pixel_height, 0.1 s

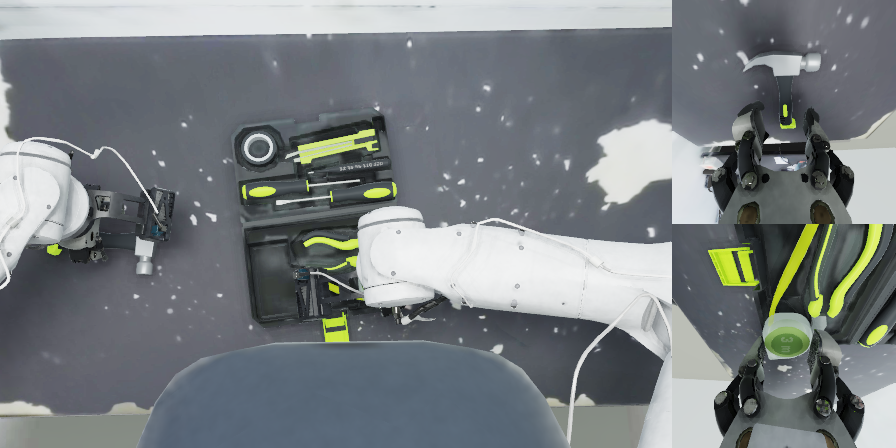R 67 1006 106, 0 100 0, -13 0 99, 61. L -335 989 175, 0 100 0, -6 0 -100, 52. Camera 1067, 0 98 19, 100 0 0

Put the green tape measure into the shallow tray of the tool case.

R382282058500500500459 L104233069500500500499
